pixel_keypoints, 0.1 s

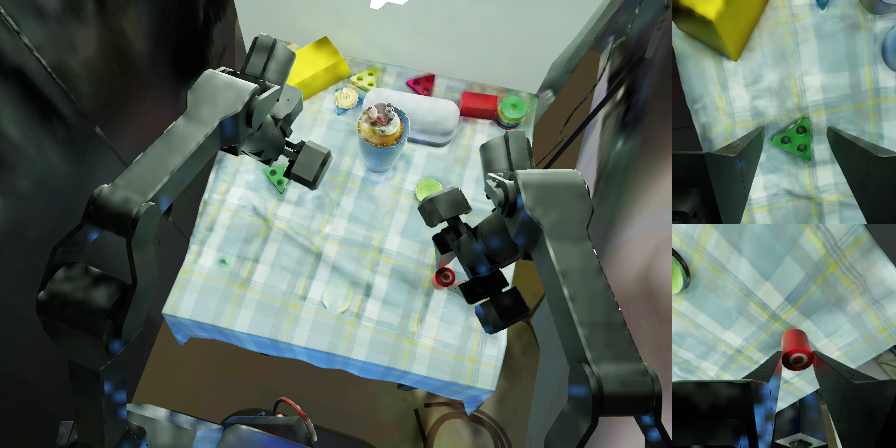R 154 70 697, -24 39 89, 43 86 -26, 24. L -89 -105 792, 14 12 98, 88 44 -18, 59. Camera 753, 0 -34 -94

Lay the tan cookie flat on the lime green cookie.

R707565444645565458652602467 L429339516482387505443342513
